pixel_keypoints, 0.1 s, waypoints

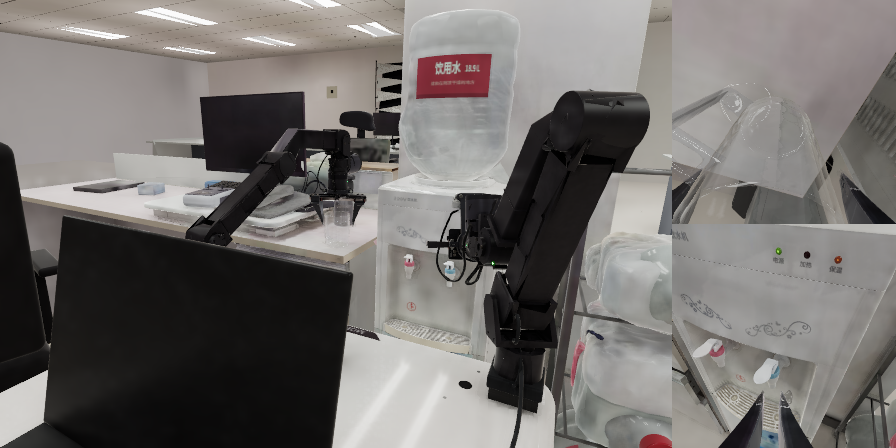R 272 46 859, 13 4 99, 99 3 -13, 10. L 4 -4 1221, -1 97 24, 99 5 -16, 87. Camera 374, 0 -97 -25

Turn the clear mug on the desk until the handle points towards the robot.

R640533500622532500634533501 L502439501515499501488496498
